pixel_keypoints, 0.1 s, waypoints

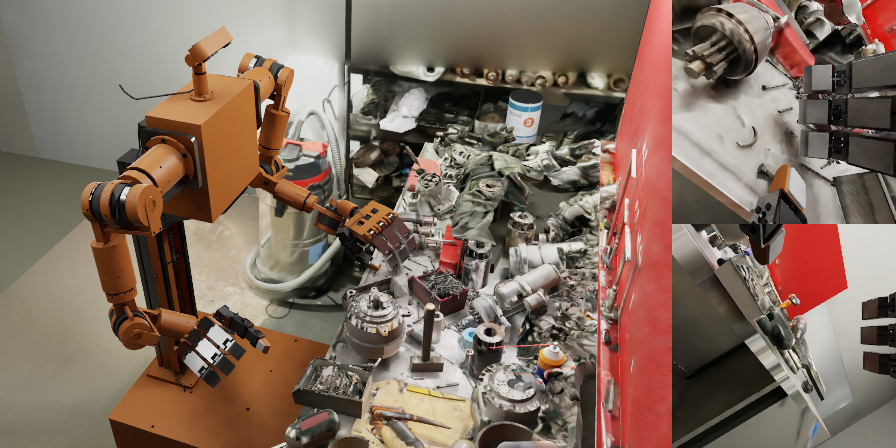R -201 316 1651, 87 48 -6, 34 -51 79, 114, tips -129 -30 147, -226 -162 111, -204 -195 107, -177 -221 95. L 146 126 2047, 36 78 50, 90 -16 -40, 28, tips -132 67 122, -124 97 123, -100 123 122, -77 147 111. Camera 1281, 0 -83 -56

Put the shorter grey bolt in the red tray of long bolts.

R373660500403726500428670500t500500500m500500500r500500500 L531511499550557499538559498t500500500i500500500m500500500r500500500
